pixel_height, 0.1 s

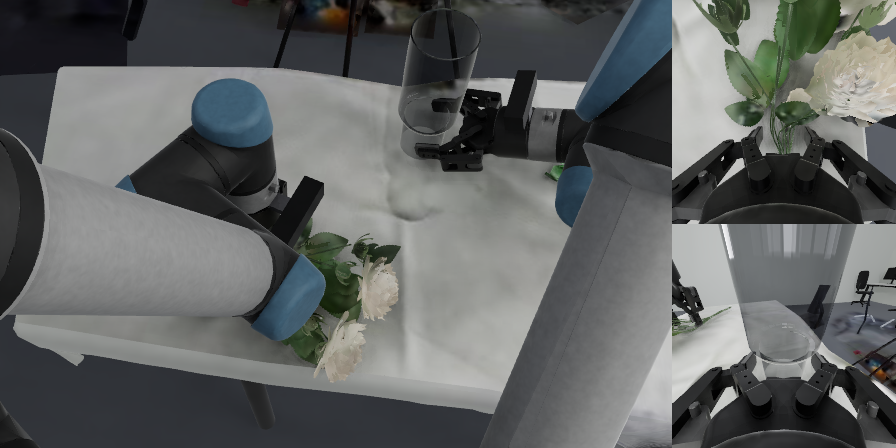R 144 756 633, -89 31 33, 35 0 94, 85. L -102 763 418, 0 100 0, -43 0 -90, 64. Camera 797, 0 85 52, 100 0 0

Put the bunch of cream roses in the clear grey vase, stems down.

R426128038500500500500 L259254030500499500500
